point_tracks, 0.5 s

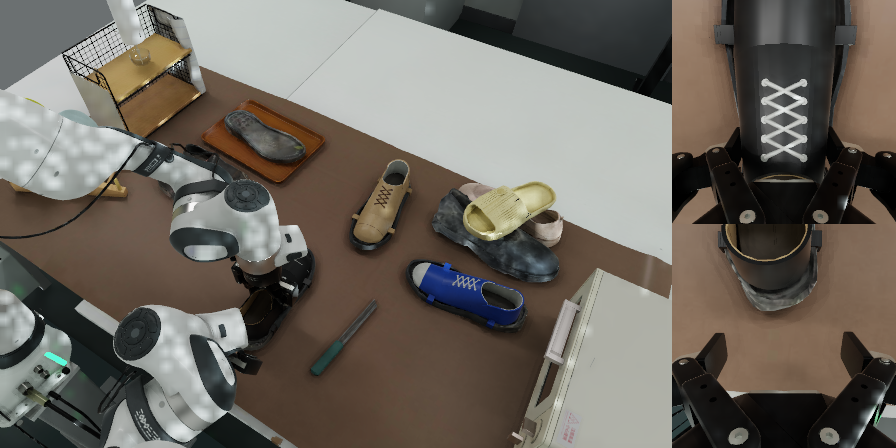R -198 250 933, 16 30 94, 89 36 -27, 87. L -145 163 1035, -1 61 79, 90 35 -26, 72. Camera 965, 1 -60 -80
0: (209.4, 348.7, 0.820)
1: (211.8, 340.6, 0.948)
2: (257.8, 364.5, 0.919)
10: (262.5, 269.9, 0.940)
11: (287.5, 307.9, 1.023)
12: (250.8, 291.2, 1.048)

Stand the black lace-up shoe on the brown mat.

0: (208.1, 346.1, 0.823)
1: (211.0, 337.5, 0.950)
2: (256.9, 361.3, 0.921)
10: (263.3, 269.2, 0.941)
11: (280.1, 303.4, 1.030)
12: (259.2, 293.8, 1.043)
